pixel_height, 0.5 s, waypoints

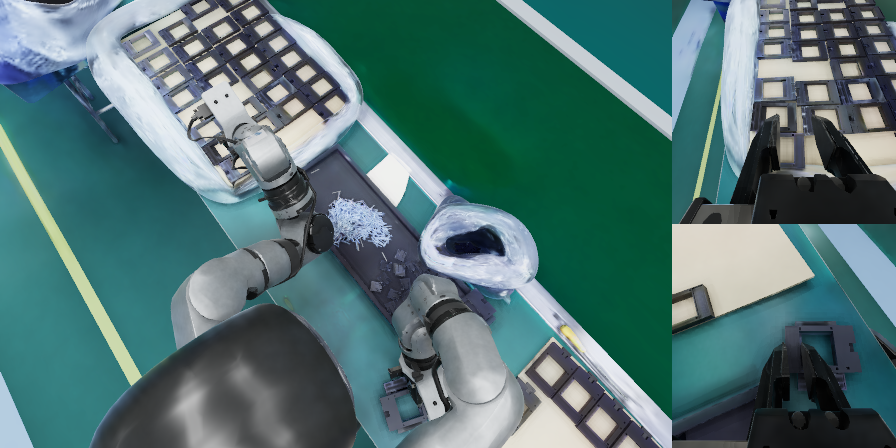R 150 641 -102, 19 71 -68, -96 -1 -28, 15. L -195 563 376, -45 65 61, 80 0 60, 34. Camera 663, 0 95 31, 100 0 0

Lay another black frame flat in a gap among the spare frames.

R431403057500499499485 L234130101500500500501
